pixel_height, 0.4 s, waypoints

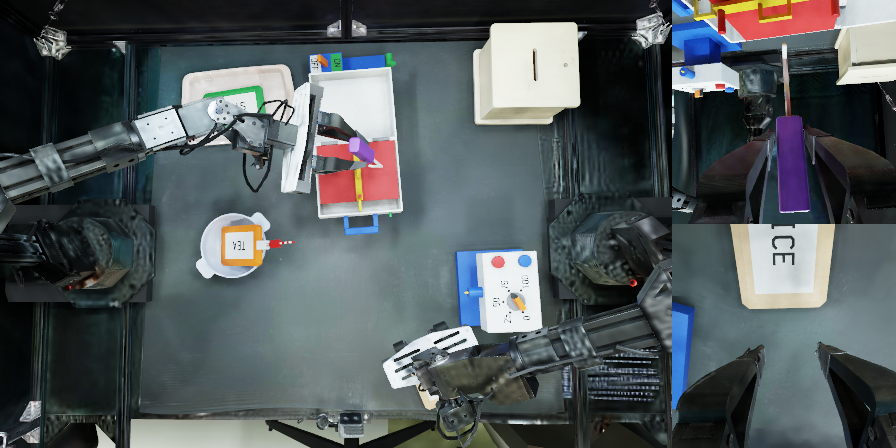R 129 814 -152, 0 100 0, -92 0 -39, 39. L 21 652 152, 84 54 -10, 11 1 99, 20. Camera 871, -2 100 7, 100 2 0

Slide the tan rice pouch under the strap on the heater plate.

R421341050501499498501 L361153220499500500480
